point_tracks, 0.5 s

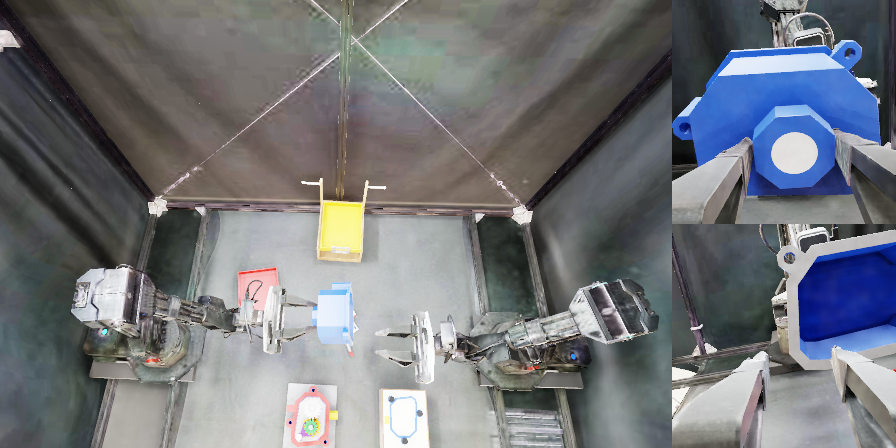R 98 258 849, -98 -14 -17, 3 -84 55, 32. L -49 208 876, 94 -13 -31, -2 89 -45, 42. Camera 1135, 1 -44 -90
0: (432.7, 347.8, 0.870)
1: (381.6, 355.0, 0.835)
2: (380.8, 331.0, 0.863)
10: (266.4, 319.7, 0.913)
11: (313.2, 330.7, 0.862)
12: (314.6, 303.1, 0.890)

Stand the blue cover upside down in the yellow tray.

0: (430.7, 347.3, 0.871)
1: (379.5, 354.5, 0.836)
2: (378.7, 330.6, 0.864)
10: (267.1, 319.3, 0.913)
11: (314.0, 327.0, 0.865)
12: (315.0, 305.5, 0.886)
